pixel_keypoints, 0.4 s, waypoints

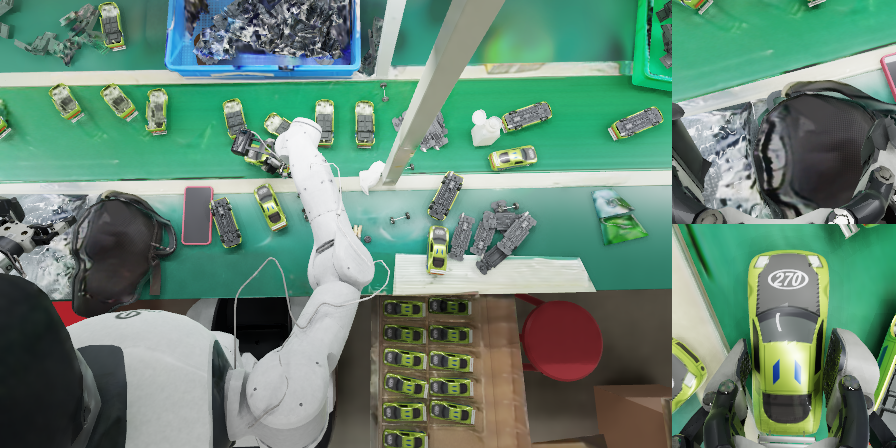R -195 -188 1113, -48 -1 88, 30 -94 15, 59. L -668 -33 900, 20 -69 69, 97 24 -4, 120. Camera 1092, 0 -15 -99

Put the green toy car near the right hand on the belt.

R448392500432410503435393497
